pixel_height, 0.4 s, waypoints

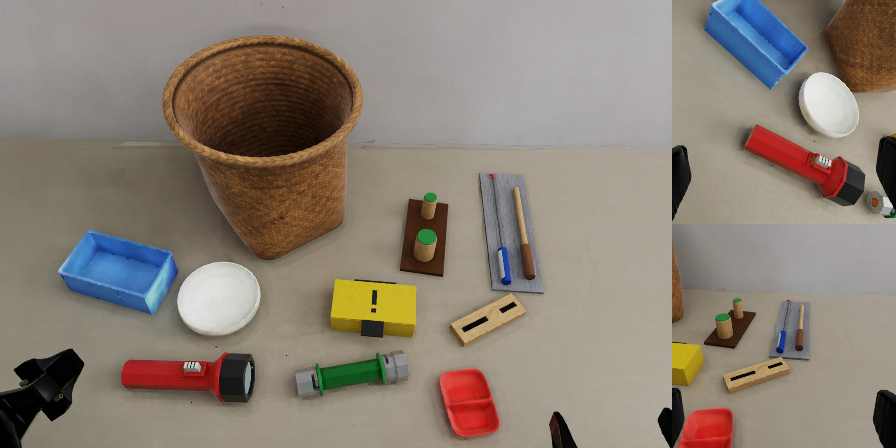R 263 537 185, -4 27 96, 100 2 3, 100. L -297 533 223, 11 58 80, 81 -52 26, 97. Camera 723, 0 78 63, 100 0 0

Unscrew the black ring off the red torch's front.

L086361154437473453487
